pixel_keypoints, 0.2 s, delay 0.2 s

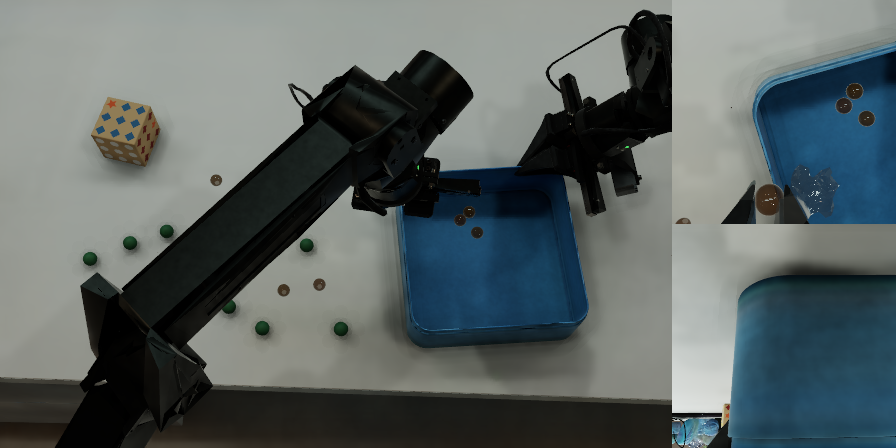R 217 -64 916, -64 35 68, 5 91 -41, 3. L 70 -27 852, 17 21 96, 97 13 -20, 13. Camera 872, -2 -40 -91

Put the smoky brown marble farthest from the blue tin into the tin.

R778350500685406499688427501 L597462541614493538596490534
